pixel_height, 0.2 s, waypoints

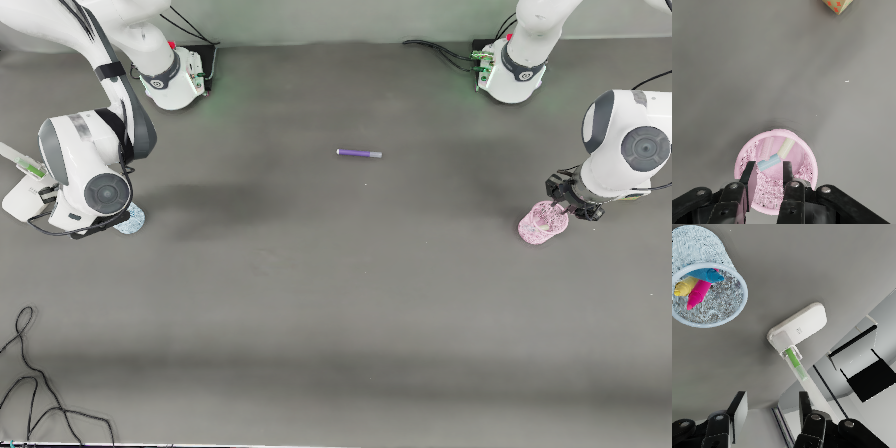R -645 817 404, -70 62 36, -69 -44 -58, 45. L 504 908 368, 12 98 13, 70 1 -71, 23. Camera 1057, -3 94 34, 100 4 0

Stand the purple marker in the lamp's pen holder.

R120206210501484494500 L561207149500500500500
